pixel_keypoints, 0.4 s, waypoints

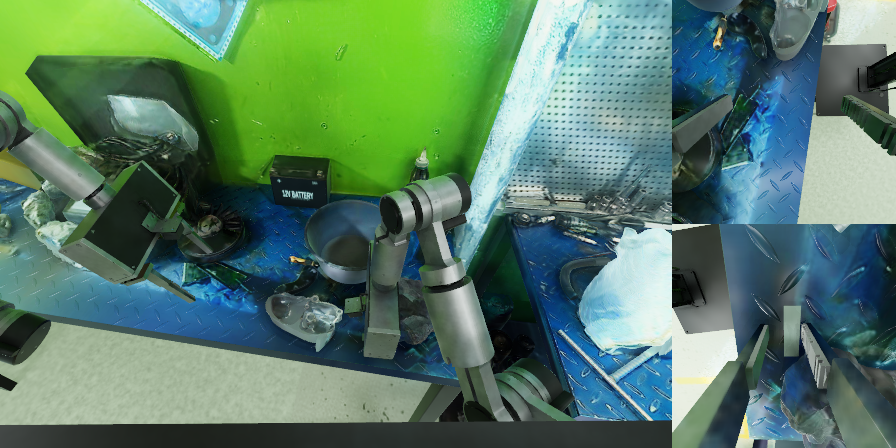R 68 207 588, -1 71 70, 10 -70 71, 27. L -232 78 535, 43 64 64, -2 72 -70, 92. Base. Head 0 46. Camera 583, 0 -70 -71

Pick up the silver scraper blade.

R543618506536690503536650509 L302503501 B499500500
